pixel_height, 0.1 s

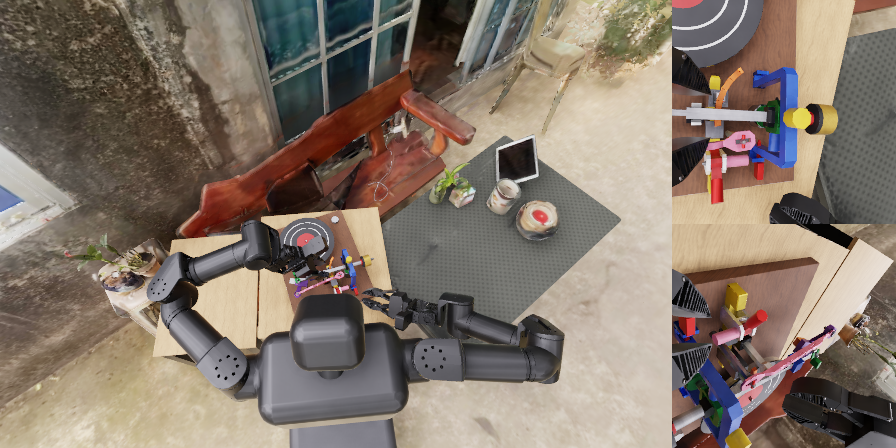R 85 1185 361, -87 33 35, 7 -64 76, 21. L -68 1120 441, 49 85 18, 33 1 -94, 36. Camera 1300, -2 87 49, 100 2 0

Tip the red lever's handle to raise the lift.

R363297113506501502499 L323269180500500500501
